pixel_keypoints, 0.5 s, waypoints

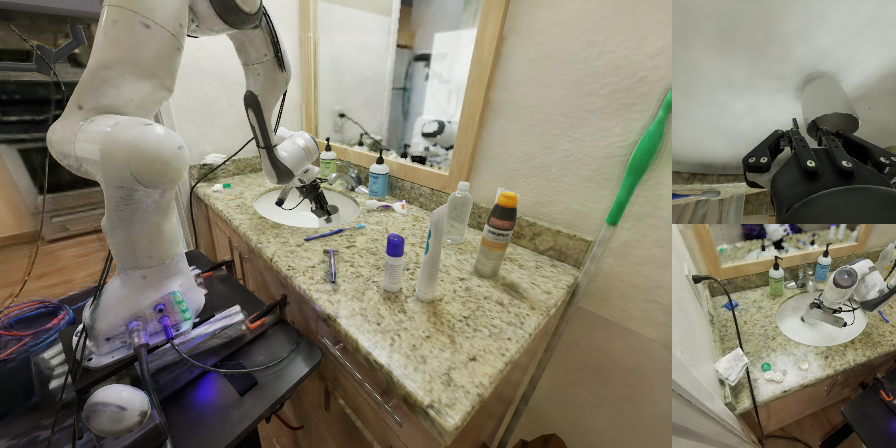R -27 -22 1029, 49 75 45, 8 -55 83, 27. Camera 383, 1 -89 -45

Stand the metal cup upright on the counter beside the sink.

R475452504492494518492490496
